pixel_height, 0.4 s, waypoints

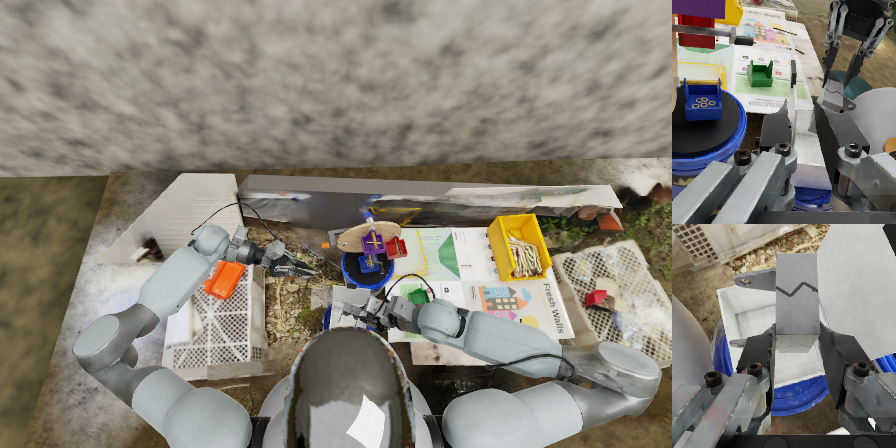R 55 1099 243, -60 77 24, 37 0 93, 26. L -88 1019 346, 92 33 -19, -12 -22 -97, 16. Camera 1267, -1 90 44, 100 2 0

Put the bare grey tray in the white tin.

R356311168500496500489 L311272248500500500501
